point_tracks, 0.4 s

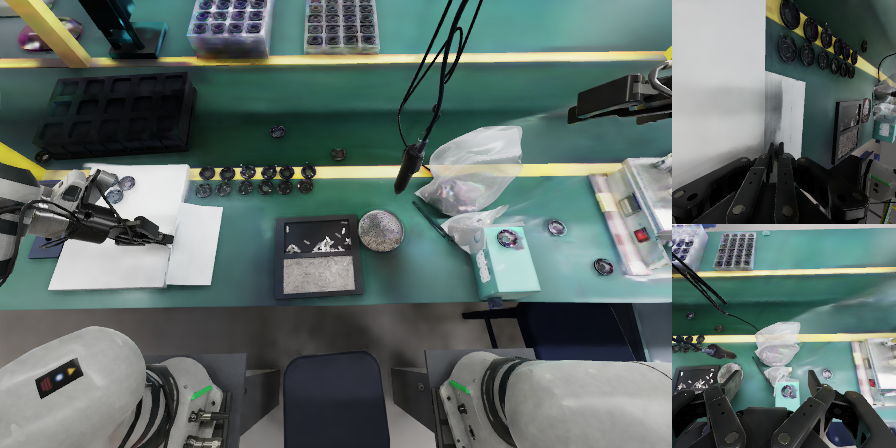R 353 -140 396, -1 -9 100, 100 1 1, 89. L -393 37 695, 63 28 72, 77 -31 -56, 9. Camera 698, 1 -41 -91
0: (721.4, 82.5, 0.276)
1: (562.7, 117.0, 0.395)
2: (644.3, 118.0, 0.396)
10: (104.5, 226.1, 0.608)
11: (169.2, 238.3, 0.687)
12: (163.5, 241.8, 0.703)

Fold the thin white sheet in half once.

10: (95.4, 223.6, 0.596)
11: (163.9, 235.3, 0.669)
12: (155.5, 240.9, 0.694)
